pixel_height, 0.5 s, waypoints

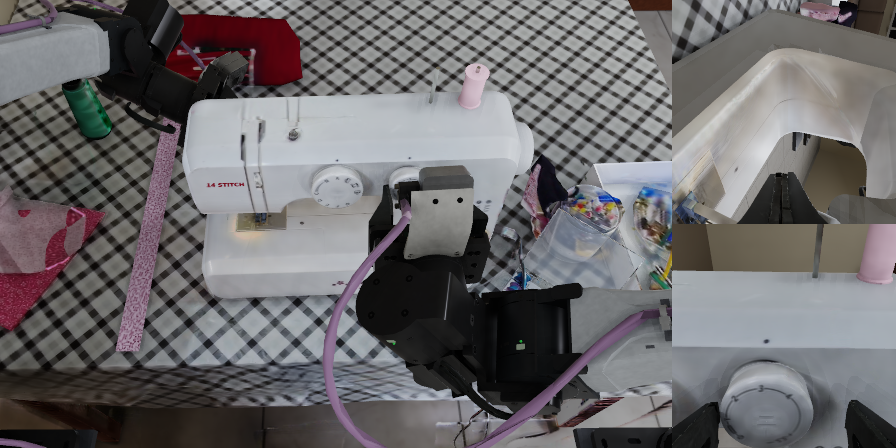R 85 465 311, -4 14 99, 100 -4 4, 56. L -100 554 465, 89 40 -21, 41 -91 0, 0. Camera 712, 0 86 51, 100 -1 0

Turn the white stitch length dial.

R411192248499498504499 L254120191497500500500
